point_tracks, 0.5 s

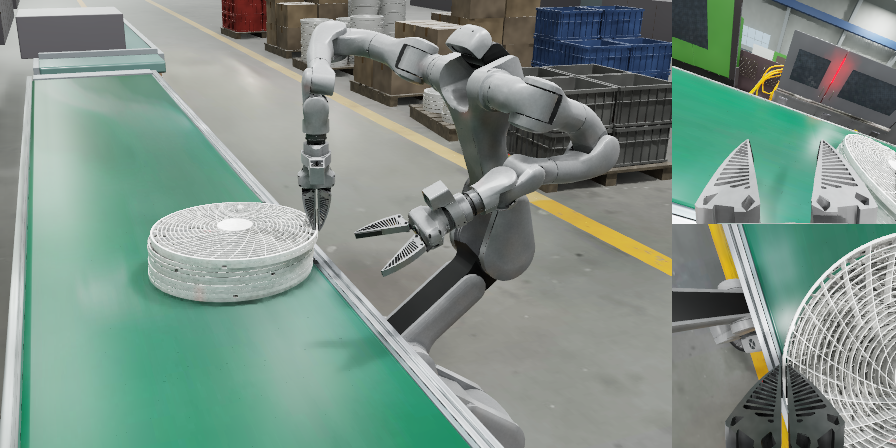R -54 5 2149, 0 94 34, -100 2 -5, 6. L 79 62 1682, -89 43 -16, -42 -60 69, 119. Camera 873, 0 -94 -34
0: (316.5, 184.6, 2.109)
1: (321.5, 225.6, 2.150)
2: (312.2, 225.7, 2.149)
10: (419.6, 228.7, 1.701)
11: (358.2, 233.1, 1.729)
12: (386.7, 272.7, 1.634)

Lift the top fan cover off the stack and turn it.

0: (319.2, 170.9, 2.095)
1: (320.4, 212.6, 2.136)
2: (313.2, 212.3, 2.135)
10: (419.6, 228.7, 1.701)
11: (358.2, 233.1, 1.729)
12: (386.6, 272.7, 1.634)
